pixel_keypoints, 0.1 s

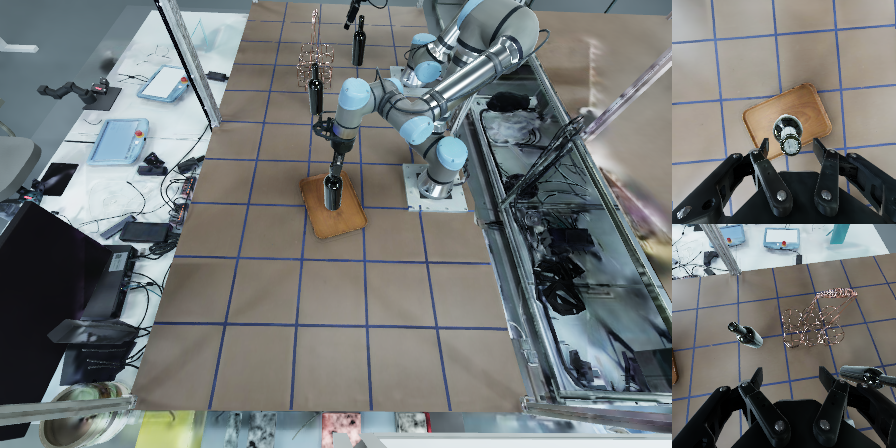R 48 -874 1257, -41 40 82, 13 -86 49, 88. L -2 -197 1008, -16 47 87, 9 -87 48, 71. Camera 1019, 3 -49 -87

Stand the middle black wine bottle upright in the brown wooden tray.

R524159500509211503512194498 L511354427505378441501415429
